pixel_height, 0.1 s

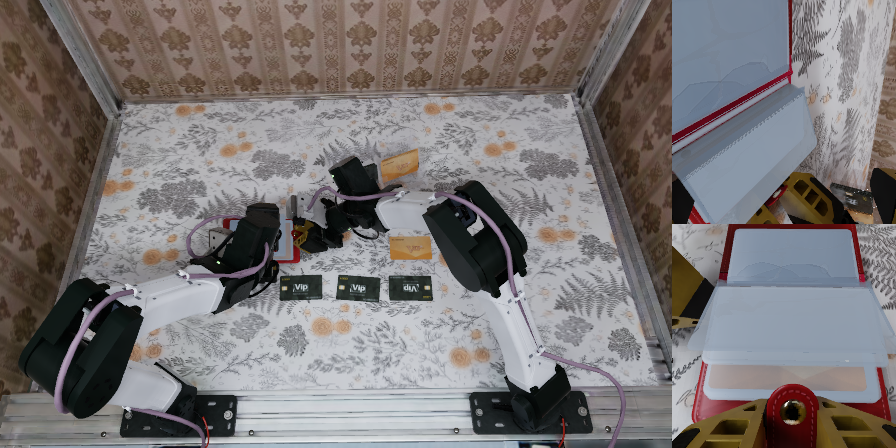R -106 925 510, -83 56 -7, -7 1 100, 20. L -164 880 485, 7 66 75, 9 -75 65, 94. Camera 947, -3 86 50, 100 3 0

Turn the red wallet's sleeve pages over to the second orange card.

R299238021500498500491 L268233075503500499501
